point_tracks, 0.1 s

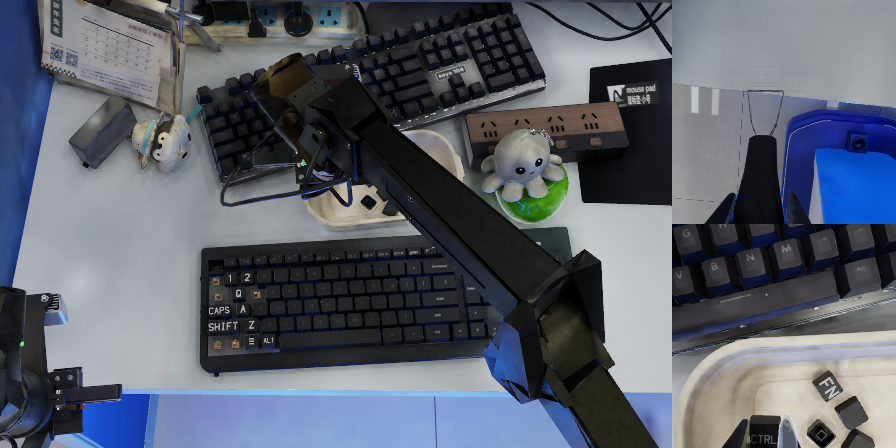R 1 -66 936, 4 5 100, 100 -7 -4, 14. L -281 184 800, 1 26 97, 100 -8 1, 23. Camera 878, -3 -43 -90
0: (332.2, 153.3, 0.816)
1: (322.1, 168.2, 0.937)
2: (351.3, 166.2, 0.936)
10: (5.0, 402.4, 0.684)
11: (75.8, 406.2, 0.800)
12: (32.2, 409.8, 0.800)

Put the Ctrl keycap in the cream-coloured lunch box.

0: (335.3, 157.9, 0.832)
1: (324.6, 171.5, 0.953)
2: (349.9, 169.7, 0.952)
10: (5.2, 402.4, 0.685)
11: (64.2, 407.1, 0.801)
12: (44.1, 408.8, 0.800)
